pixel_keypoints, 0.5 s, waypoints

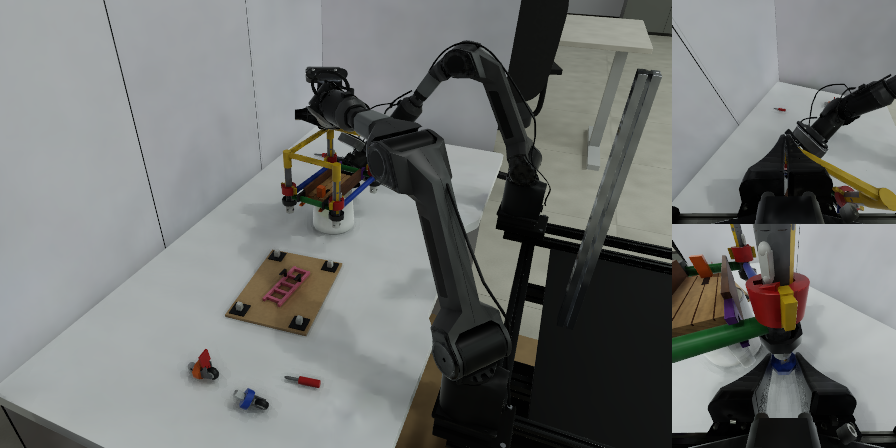R -11 -88 1245, -71 67 -22, -60 -42 68, 28. L -13 -233 1135, 1 -6 100, 100 1 -1, 0. Camera 643, 0 -84 -55

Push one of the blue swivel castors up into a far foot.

R529395497500448500492439494 L493332500499345500490344500
